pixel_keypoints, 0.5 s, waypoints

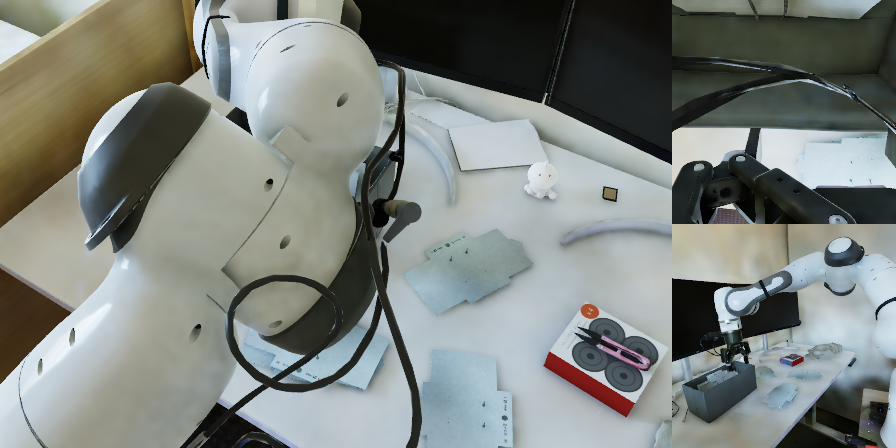R -52 -65 1084, -8 76 65, 91 33 -27, 88. Camera 915, 0 -67 -74

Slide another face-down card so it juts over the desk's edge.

R458566413426631432497671428
